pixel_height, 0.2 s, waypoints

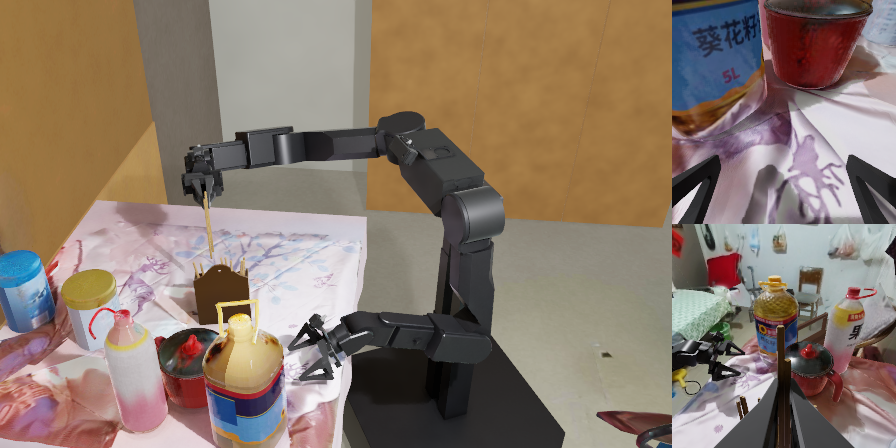R -321 929 1444, 23 16 -96, -97 1 -23, 8. L -90 1207 1181, -88 38 -28, -31 -1 95, 99. Base. Camera 1270, 0 56 83, 100 0 0

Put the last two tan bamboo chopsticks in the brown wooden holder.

R205207345493500498492 L298362063500500500500 B500500500
